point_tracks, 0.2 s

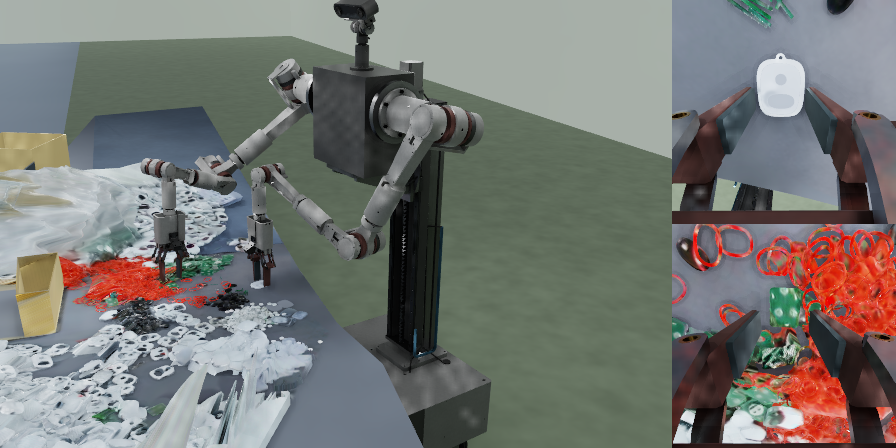R -485 151 2028, -5 95 31, -78 15 -60, 43. L -219 164 2043, 0 94 33, -61 -26 75, 45. Base. Camera 872, 0 -94 -34
0: (170.0, 236.8, 1.991)
1: (180.9, 273.2, 2.047)
2: (160.9, 277.5, 2.009)
10: (260.5, 241.3, 2.003)
11: (256.2, 275.7, 2.067)
12: (267.8, 282.9, 2.019)
base: (0.000, 0.000, 0.000)

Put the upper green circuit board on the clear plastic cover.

0: (169.9, 239.2, 1.992)
1: (180.9, 275.7, 2.047)
2: (160.5, 279.7, 2.010)
10: (260.5, 241.3, 2.003)
11: (256.1, 275.6, 2.068)
12: (267.9, 282.9, 2.018)
